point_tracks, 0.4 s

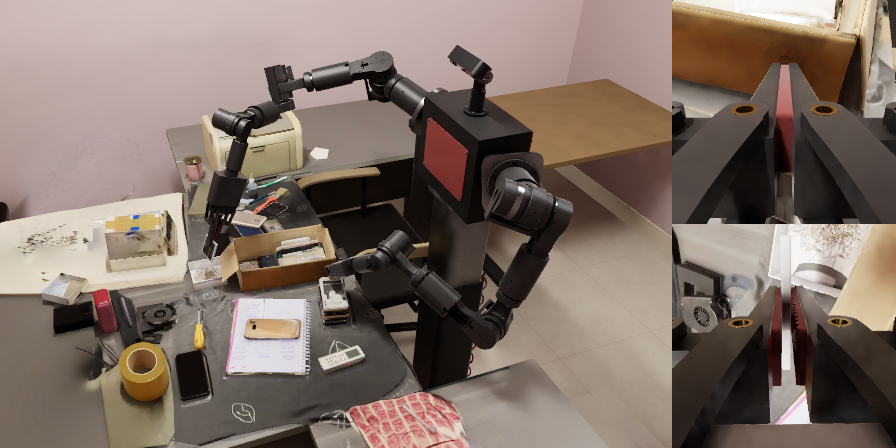R -376 50 1912, -32 89 31, 78 6 62, 5. L -24 141 1955, -39 13 91, 87 -27 41, 0. Camera 1282, 0 -83 -56
0: (222.3, 204.8, 1.875)
1: (208.1, 240.5, 1.904)
2: (215.5, 240.9, 1.920)
10: (343.7, 267.1, 1.846)
11: (331.1, 268.6, 1.959)
12: (325.4, 270.5, 1.951)

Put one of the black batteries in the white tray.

0: (218.9, 214.6, 1.888)
1: (206.4, 247.7, 1.934)
2: (212.7, 248.3, 1.944)
